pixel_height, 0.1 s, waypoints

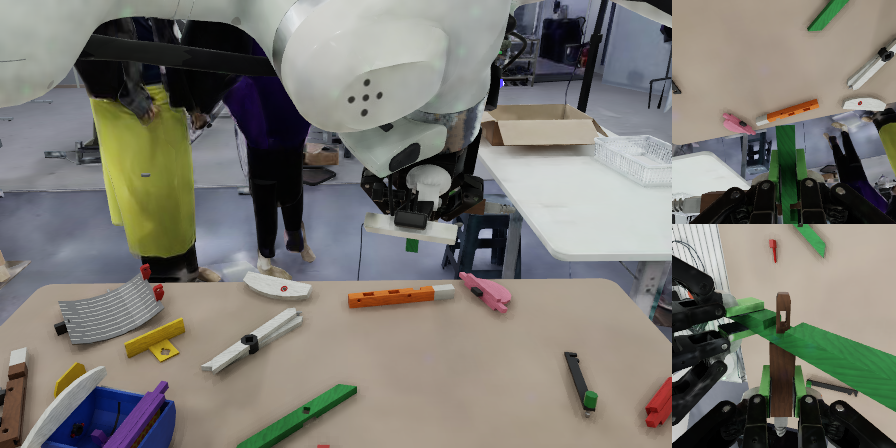R 145 248 576, -12 93 -35, 13 37 92, 21. L 90 266 543, 1 89 46, -98 -8 17, 14. Camera 567, -1 44 90, 100 2 0

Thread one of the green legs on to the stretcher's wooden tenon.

R455200319500500500479 L416225301501500499511
